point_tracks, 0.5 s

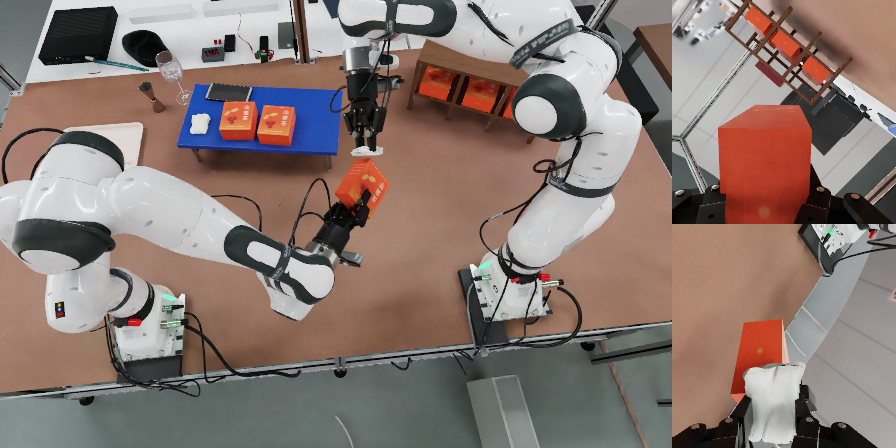R 75 -191 955, 8 97 22, 60 13 -79, 37. L 59 -75 978, 49 -79 37, -65 -5 76, 50. Camera 1136, -2 -43 -90
0: (363.1, 97.3, 0.928)
1: (358.8, 147.8, 0.977)
2: (373.9, 147.1, 0.932)
10: (336.1, 232.0, 0.934)
11: (349.9, 194.6, 1.005)
12: (368.8, 194.5, 0.952)

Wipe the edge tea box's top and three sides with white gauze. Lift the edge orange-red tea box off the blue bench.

0: (410.3, 129.1, 0.998)
1: (396.1, 171.0, 0.979)
2: (401.0, 169.5, 0.962)
10: (344.8, 247.0, 0.887)
11: (363.8, 205.8, 0.939)
12: (370.7, 204.3, 0.912)
